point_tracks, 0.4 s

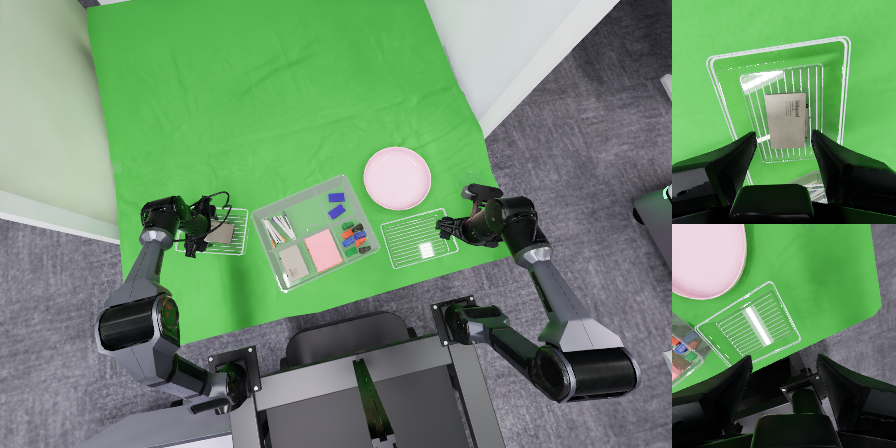R 312 31 745, 1 23 97, 98 19 -5, 80. L -359 22 846, -1 23 97, 18 -96 23, 69. Camera 884, 0 -22 -97
0: (483.3, 226.0, 0.628)
1: (440.6, 232.6, 0.747)
2: (480.5, 240.5, 0.742)
10: (189.7, 221.9, 0.729)
11: (213.8, 217.0, 0.856)
12: (205.3, 247.1, 0.836)

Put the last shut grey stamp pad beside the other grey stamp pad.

0: (483.2, 226.0, 0.628)
1: (440.7, 232.6, 0.747)
2: (480.2, 240.4, 0.742)
10: (189.7, 220.7, 0.729)
11: (213.6, 215.1, 0.856)
12: (205.7, 245.7, 0.837)
